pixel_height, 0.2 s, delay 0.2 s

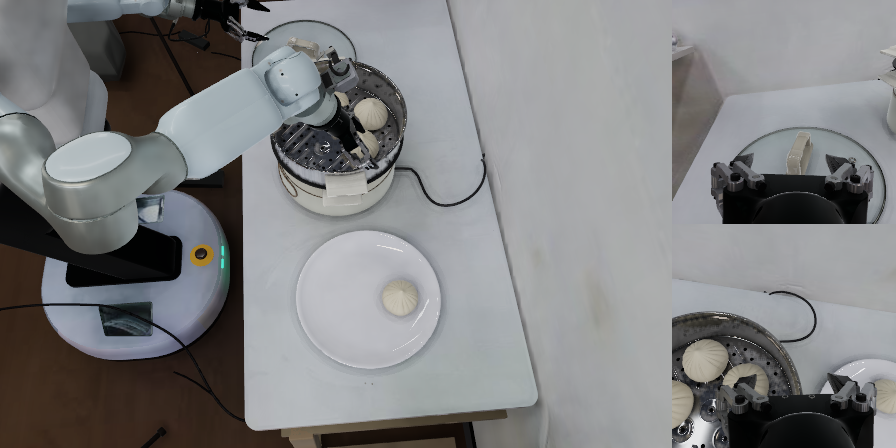R 64 934 630, 49 86 15, 29 0 -96, 88. L -179 1077 1112, 91 41 6, 2 11 -99, 90. Camera 1190, 0 89 45, 100 0 0

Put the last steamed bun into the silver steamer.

R381208229500499499501
